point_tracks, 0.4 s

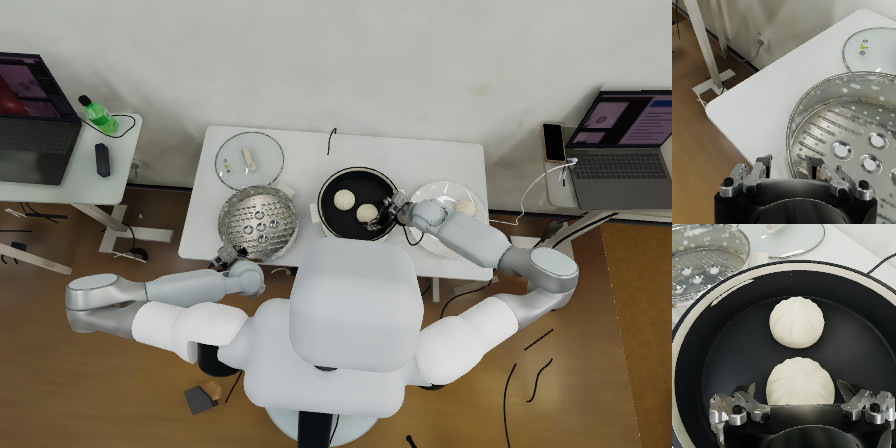R 115 -40 1327, -54 -6 84, 56 -77 30, 90. L -373 93 1286, -42 -19 89, 76 -61 23, 40. Camera 1359, 1 -35 -94
0: (390.0, 214.4, 1.226)
1: (359.7, 224.8, 1.310)
2: (376.0, 201.6, 1.343)
10: (235.6, 259.9, 1.180)
11: (236.4, 245.1, 1.293)
12: (222.3, 255.8, 1.279)

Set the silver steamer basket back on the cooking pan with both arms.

0: (376.3, 207.8, 1.194)
1: (346.0, 217.3, 1.280)
2: (364.3, 194.4, 1.312)
10: (235.6, 260.0, 1.180)
11: (236.6, 245.0, 1.293)
12: (222.2, 255.9, 1.279)
